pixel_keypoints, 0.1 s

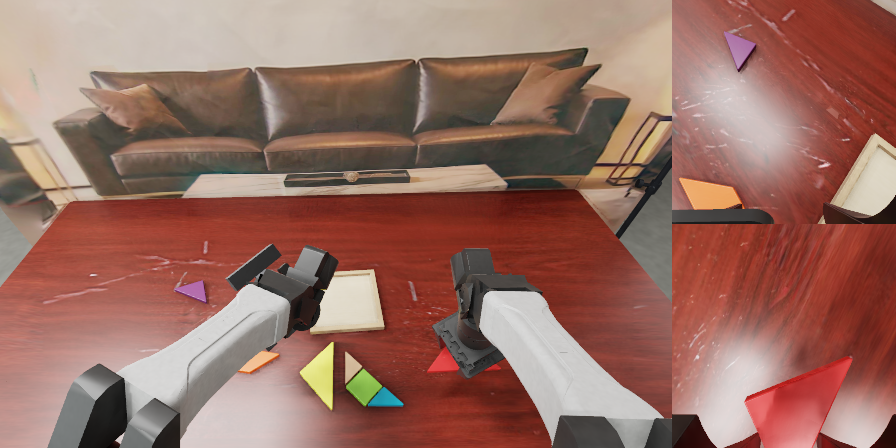R 208 243 659, 24 52 82, 42 70 -58, 47. L -105 189 707, -43 14 89, 70 -58 42, 70. Camera 702, -1 -73 -68

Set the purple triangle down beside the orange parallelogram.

R598674475590676477607720487 L450641506447603501413647509
